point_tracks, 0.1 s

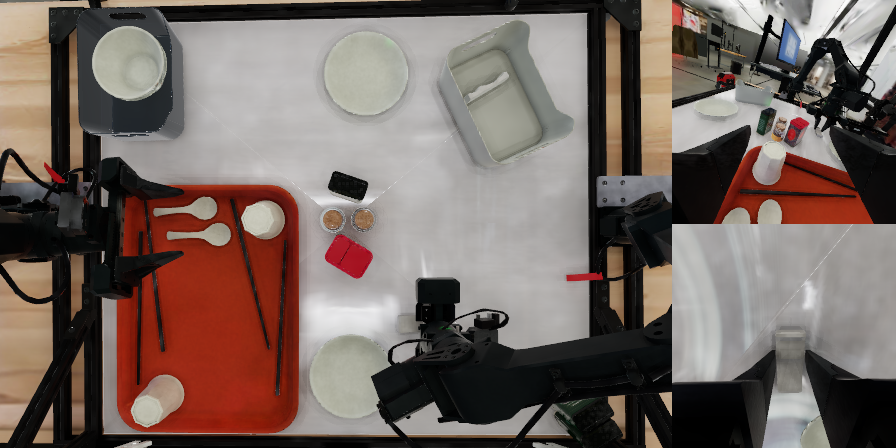R 151 169 676, 2 -1 100, 0 100 1, 28. L -212 -2 533, 99 -10 5, 11 95 -30, 79. Camera 697, -3 0 -100
0: (444.3, 348.1, 0.556)
1: (426.7, 311.2, 0.676)
2: (426.8, 339.9, 0.676)
10: (80.2, 231.7, 0.527)
11: (173.7, 259.7, 0.518)
12: (174.6, 188.0, 0.548)

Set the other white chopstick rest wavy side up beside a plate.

0: (444.3, 348.1, 0.556)
1: (426.6, 306.9, 0.676)
2: (426.8, 344.3, 0.676)
10: (80.1, 231.7, 0.527)
11: (173.5, 259.9, 0.518)
12: (174.5, 187.7, 0.548)
